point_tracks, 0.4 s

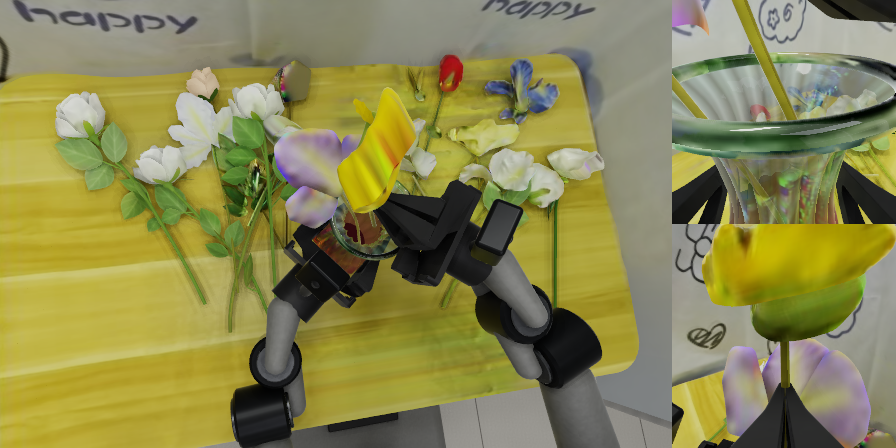R 32 -28 398, -86 -49 -13, 47 -87 18, 0. L 34 2 515, 67 -71 21, 73 68 0, 64. Camera 658, 13 -16 -98
0: (470.2, 254.2, 0.413)
1: (364.0, 203.7, 0.396)
2: (373.5, 185.8, 0.400)
10: (297.3, 297.5, 0.490)
11: (387.6, 248.6, 0.515)
12: (338.7, 202.8, 0.515)

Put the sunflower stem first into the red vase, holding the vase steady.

0: (465.0, 254.4, 0.420)
1: (360.0, 204.2, 0.405)
2: (369.3, 187.1, 0.409)
10: (297.3, 297.6, 0.490)
11: (385.7, 247.0, 0.515)
12: (340.7, 204.8, 0.515)
